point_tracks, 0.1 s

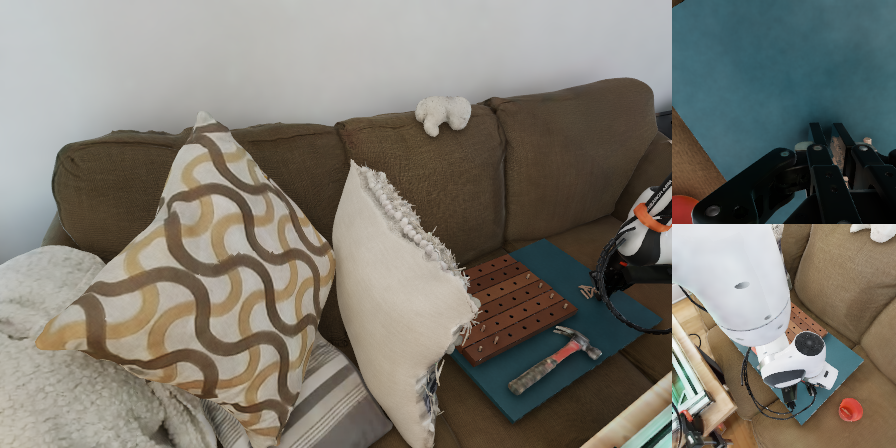R 731 197 1153, -5 79 61, -100 -1 -6, 13. Camera 880, 5 -80 -60
0: (622.7, 263.5, 1.080)
1: (608.4, 295.7, 1.154)
2: (596.8, 295.8, 1.152)

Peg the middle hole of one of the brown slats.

0: (622.9, 264.3, 1.082)
1: (608.7, 296.5, 1.156)
2: (597.0, 296.4, 1.154)
